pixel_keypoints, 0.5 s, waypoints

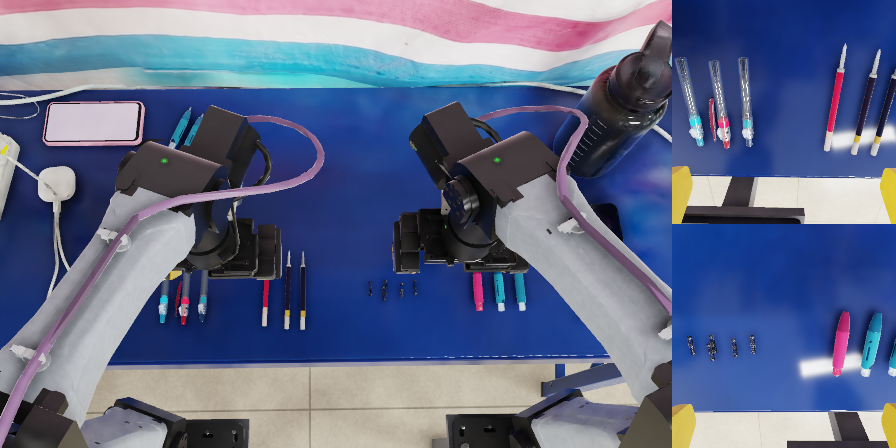R 140 42 776, -1 34 94, 100 -1 1, 92. L -137 48 769, -1 33 94, 100 -1 2, 92. Camera 847, 1 -33 -94

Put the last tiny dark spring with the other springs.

done
